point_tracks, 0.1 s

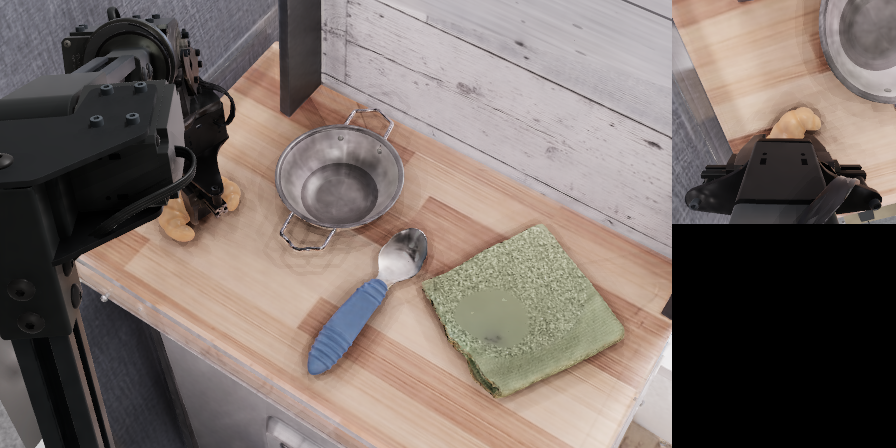R -112 -24 718, 1 55 84, 62 65 -43, 31. Camera 599, 0 -55 -83
0: (162.2, 86.7, 0.618)
1: (169.8, 171.1, 0.729)
2: (207.2, 214.0, 0.707)

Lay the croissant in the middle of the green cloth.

0: (160.4, 77.5, 0.611)
1: (170.9, 166.3, 0.721)
2: (203.4, 203.6, 0.702)
